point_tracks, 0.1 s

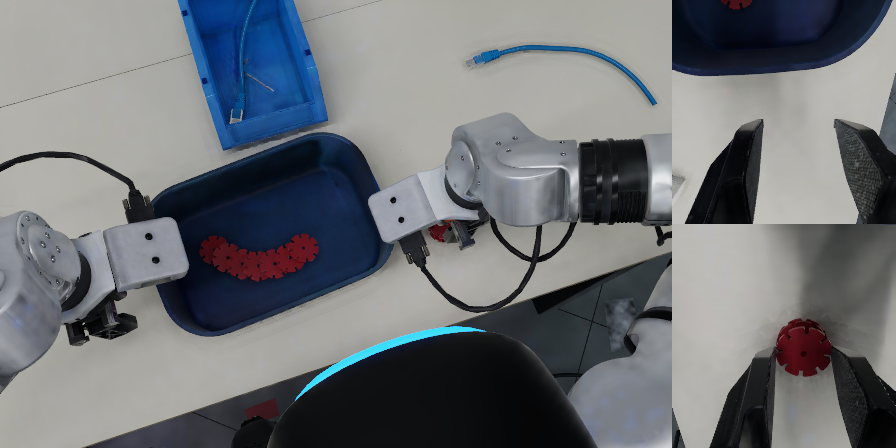R 116 -3 698, -5 32 94, -34 -90 29, 31. L -195 70 599, 12 26 96, 34 90 -29, 41. Camera 693, 0 -30 -96
0: (474.0, 177.3, 0.585)
1: (455.0, 243.1, 0.691)
2: (436.5, 200.4, 0.706)
10: (51.3, 277.4, 0.484)
11: (130.4, 333.0, 0.590)
12: (113.9, 270.6, 0.608)

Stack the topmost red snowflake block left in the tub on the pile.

0: (473.9, 179.7, 0.588)
1: (454.5, 242.4, 0.695)
2: (437.7, 204.3, 0.708)
10: (51.5, 277.2, 0.484)
11: (130.3, 332.6, 0.590)
12: (113.9, 270.8, 0.608)
